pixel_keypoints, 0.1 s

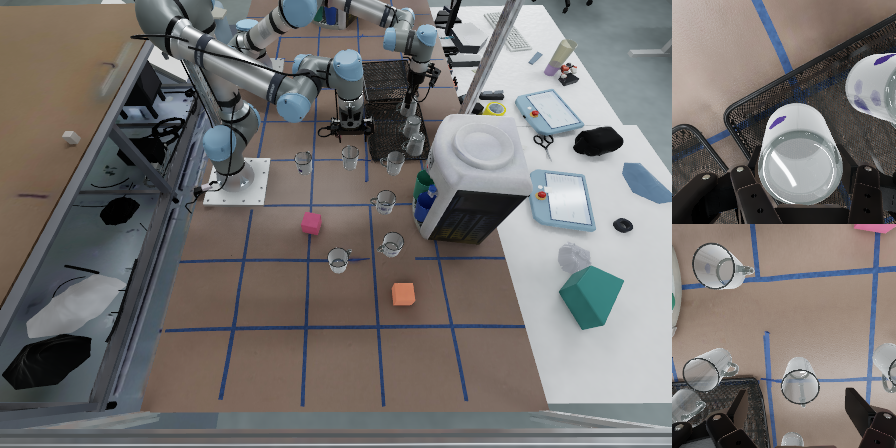R 61 -299 1040, 9 39 92, -99 -1 10, 87. L 344 -567 1349, 2 48 88, -44 79 -43, 66. Camera 1004, -2 -48 -88

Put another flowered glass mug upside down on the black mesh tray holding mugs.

R517342499533379499500380497 L578287506571326512574317500
